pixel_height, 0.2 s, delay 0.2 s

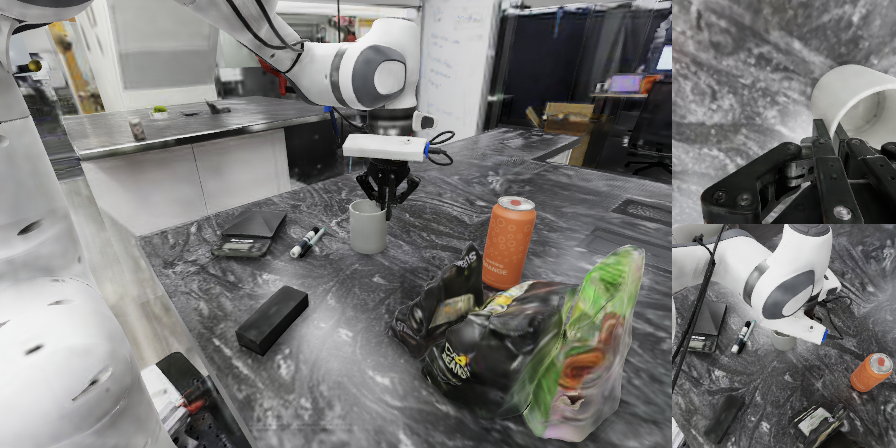R 94 302 633, -1 100 0, -93 -1 37, 7. Camera 385, -2 45 89, 100 4 0

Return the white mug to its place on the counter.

R388215079500499498493
